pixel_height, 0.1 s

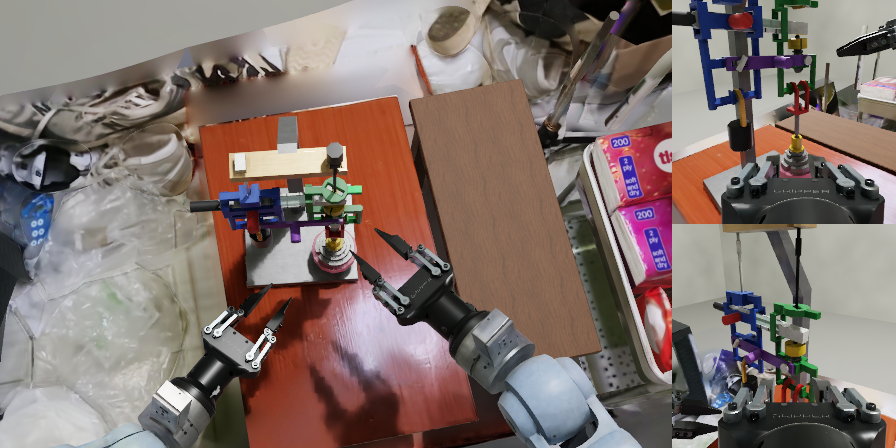R 40 1105 317, -65 31 69, 73 -1 69, 40. L -80 1209 274, 56 28 78, 81 2 -58, 31. Camera 1352, 0 95 30, 100 0 0

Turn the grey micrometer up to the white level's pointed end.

R364238263502506503501 L268304150500500500501
